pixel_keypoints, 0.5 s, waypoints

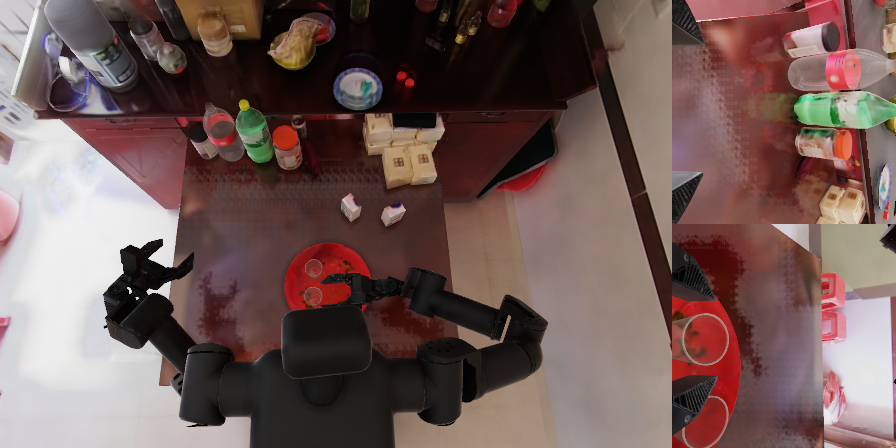R -40 225 1221, -87 17 46, -2 -95 32, 67. L -468 66 1158, 33 -52 79, 92 36 -14, 103. Camera 1357, 1 -32 -95

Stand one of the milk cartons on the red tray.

R537526561505515578519491568
